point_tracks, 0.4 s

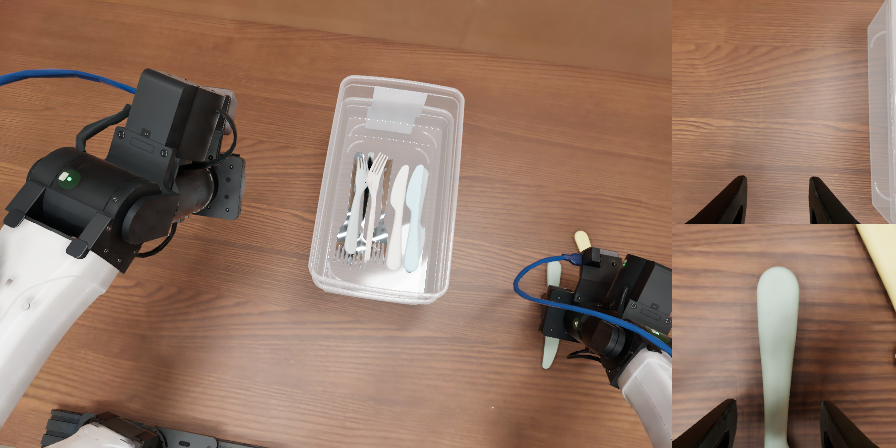R 342 124 726, 7 -7 100, 98 19 -5, 42. L -143 -59 573, 7 -19 98, 99 15 -4, 32. Camera 754, 0 -31 -95
0: (596.3, 326.8, 0.606)
1: (538.3, 300.4, 0.727)
2: (579.0, 308.6, 0.724)
10: (179.5, 186.7, 0.456)
11: (239.3, 178.7, 0.572)
12: (197.8, 172.5, 0.574)

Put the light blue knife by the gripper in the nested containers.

0: (589.1, 327.4, 0.617)
1: (533.7, 302.6, 0.739)
2: (574.1, 311.5, 0.734)
10: (179.4, 186.8, 0.456)
11: (239.5, 178.7, 0.572)
12: (197.4, 172.5, 0.574)
